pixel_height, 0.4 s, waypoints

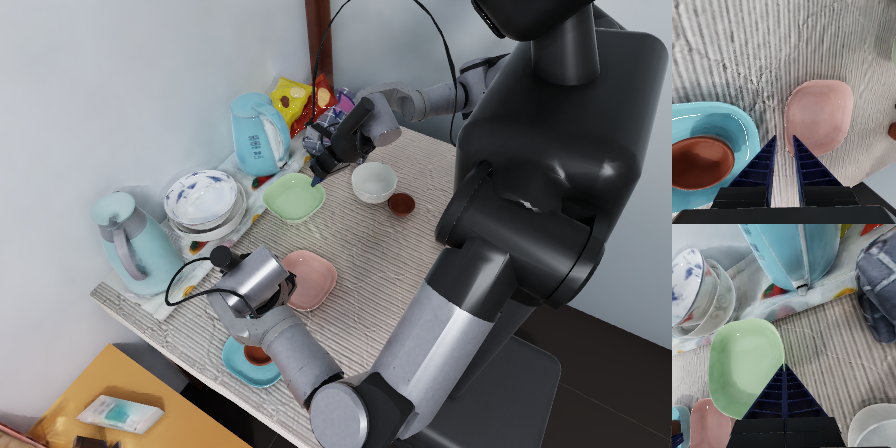R -63 820 749, -57 81 10, 62 35 71, 2. L -120 842 413, 5 93 37, 52 -34 78, 26. Camera 894, 0 80 60, 100 0 0

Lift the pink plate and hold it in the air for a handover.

R314184074500500500498 L286303026500500501474
